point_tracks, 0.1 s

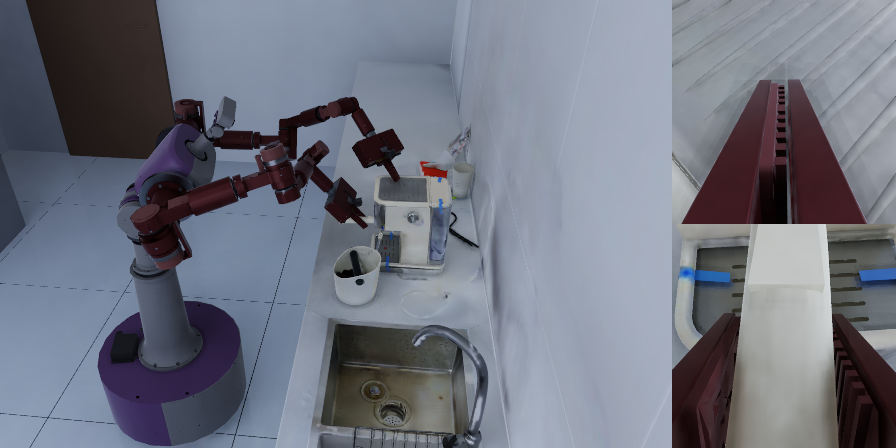R 98 -6 2064, 69 66 31, -17 56 -81, 25. L 201 -157 1986, 49 86 -15, -78 36 -52, 0. Base. Camera 1286, 0 -83 -56
0: (340.5, 199.2, 2.027)
1: (365.0, 218.7, 2.082)
2: (363.3, 225.8, 2.046)
10: (377.9, 147.3, 2.003)
11: (393.7, 178.2, 1.980)
12: (398.1, 176.3, 1.991)
base: (0.000, 0.000, 0.000)

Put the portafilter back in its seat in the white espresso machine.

0: (340.6, 199.2, 2.027)
1: (364.5, 220.6, 2.071)
2: (363.8, 223.8, 2.055)
10: (377.9, 147.7, 2.004)
11: (393.6, 178.8, 1.983)
12: (397.9, 176.9, 1.993)
base: (0.000, 0.000, -0.001)
